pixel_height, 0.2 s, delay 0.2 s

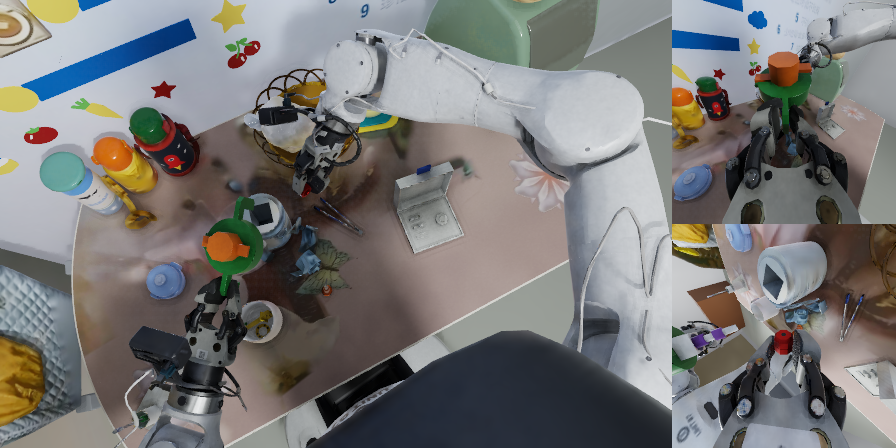R -63 721 262, -43 75 -50, 56 65 50, 25. L -165 618 67, 21 -6 98, 96 -20 -22, 9. Camera 914, 0 97 26, 100 0 0

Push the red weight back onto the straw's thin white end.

R277192217474524502475 L229293289521480504491
